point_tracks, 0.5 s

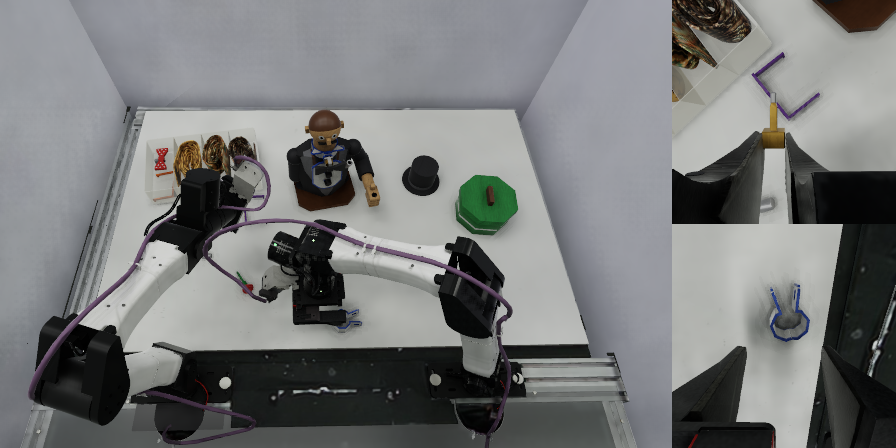R -4 172 913, -7 58 81, 8 81 -57, 68. L -214 -43 955, 27 -41 87, 85 53 -1, 16. Camera 962, 3 -50 -87
0: (338.2, 278.5, 0.816)
1: (332.5, 286.9, 0.938)
2: (335.5, 325.7, 0.888)
10: (209.9, 227.3, 0.850)
11: (245.2, 208.7, 0.954)
12: (231.5, 200.1, 0.955)

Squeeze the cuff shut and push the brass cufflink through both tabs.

0: (330.7, 292.7, 0.815)
1: (334.3, 292.9, 0.941)
2: (341.8, 332.6, 0.897)
10: (209.9, 227.3, 0.850)
11: (242.2, 206.8, 0.955)
12: (234.5, 202.0, 0.955)
